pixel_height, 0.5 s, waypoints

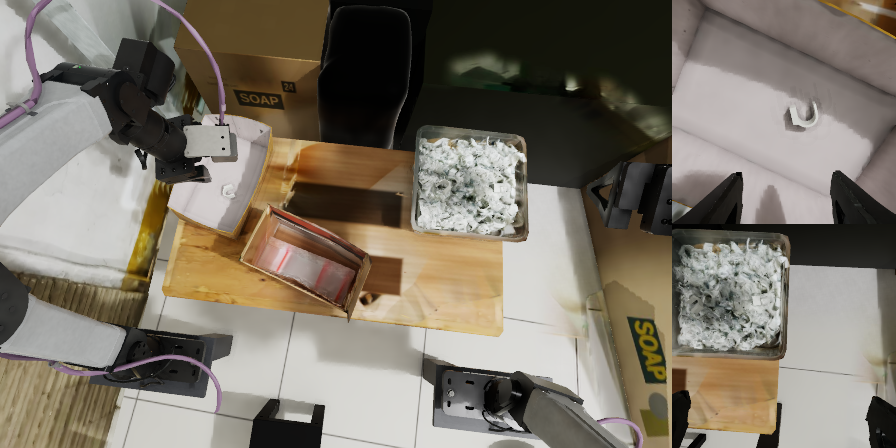R 355 390 141, 3 89 45, 100 1 -9, 90. L -241 590 267, 20 98 5, 14 3 -99, 45. Camera 701, 0 97 26, 100 0 0

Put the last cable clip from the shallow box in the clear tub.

R637194311 L203174107494500500501
